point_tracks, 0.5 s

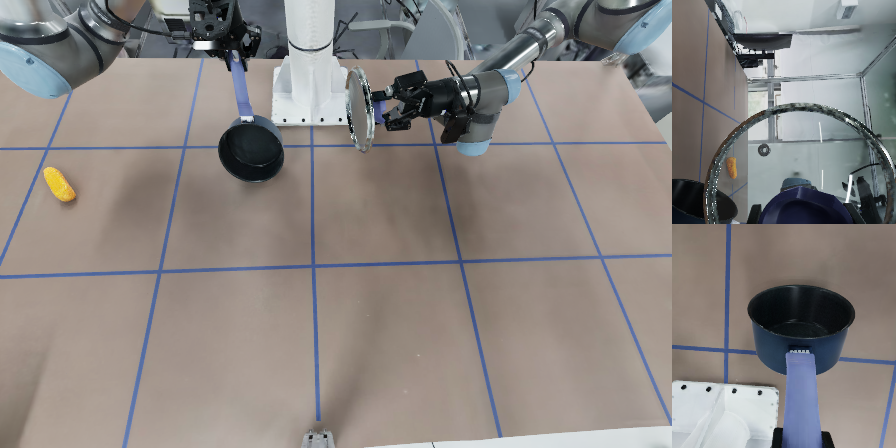R -220 -356 704, -5 27 96, -100 4 -7, 31. L 78 -240 661, -97 21 -14, 4 -43 -90, 63. Camera 808, 4 -42 -91
0: (221.2, 15.4, 0.588)
1: (248.7, 64.1, 0.705)
2: (225.4, 64.2, 0.702)
10: (426.6, 100.5, 0.678)
11: (376.5, 93.5, 0.624)
12: (370.7, 123.5, 0.698)

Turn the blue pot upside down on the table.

0: (201.4, 39.8, 0.560)
1: (221.0, 54.1, 0.674)
2: (211.1, 54.8, 0.672)
10: (426.6, 100.3, 0.678)
11: (375.0, 101.5, 0.642)
12: (372.0, 116.7, 0.680)
